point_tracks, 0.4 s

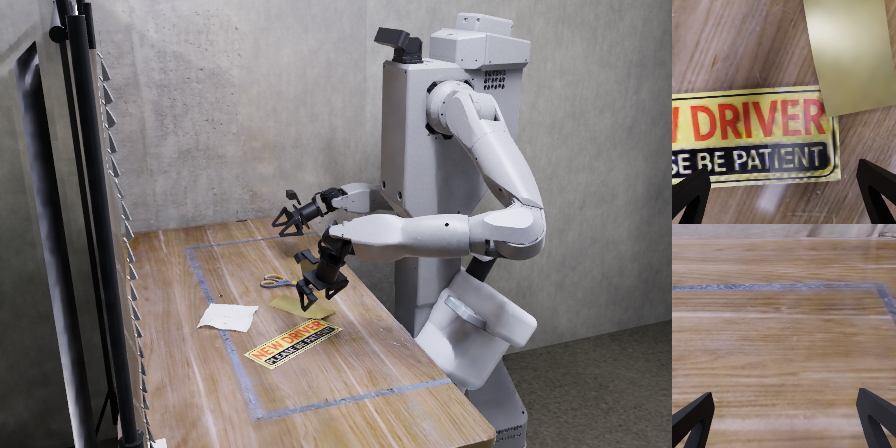R -194 16 2197, -86 48 -18, -36 -31 88, 89. L -51 205 1714, -27 79 55, 70 -24 68, 89. Camera 874, 0 -94 -34
0: (309.5, 212.0, 2.218)
1: (283.4, 234.0, 2.149)
2: (274.5, 223.8, 2.245)
10: (328.5, 267.2, 1.648)
11: (331.1, 294.9, 1.751)
12: (301.5, 307.9, 1.677)

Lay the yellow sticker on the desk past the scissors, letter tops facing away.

0: (309.9, 212.6, 2.218)
1: (283.8, 234.7, 2.149)
2: (274.8, 224.4, 2.245)
10: (315.3, 270.0, 1.619)
11: (333.0, 306.5, 1.692)
12: (293.1, 313.2, 1.654)
